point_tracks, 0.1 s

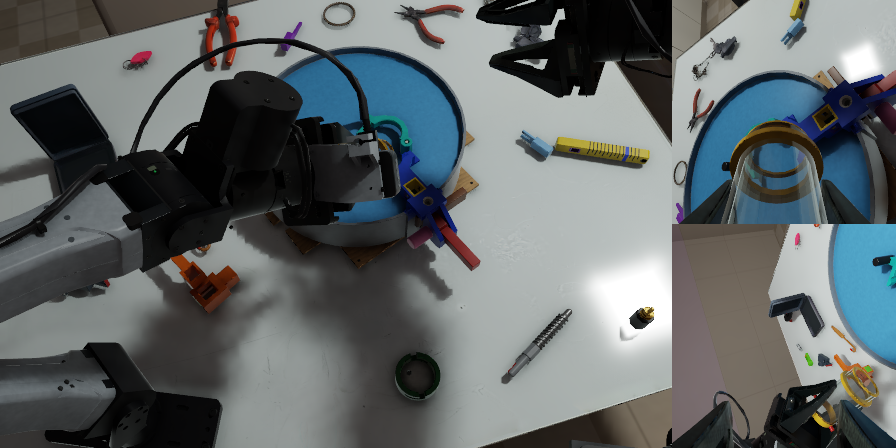R 156 -180 577, -82 -10 56, 38 64 67, 52. L 22 -66 648, 66 -20 72, 15 98 14, 40. Camera 737, -7 -47 -88
0: (637.3, 25.6, 0.510)
1: (491.3, 2.4, 0.553)
2: (506.0, 66.1, 0.601)
10: (273.8, 178.9, 0.561)
11: (360.3, 189.6, 0.652)
12: (352.0, 134.4, 0.644)

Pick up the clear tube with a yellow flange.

0: (637.5, 25.5, 0.510)
1: (491.4, 1.7, 0.553)
2: (506.3, 66.4, 0.602)
10: (285.0, 164.2, 0.565)
11: (379.2, 155.7, 0.642)
12: (368.6, 112.4, 0.632)
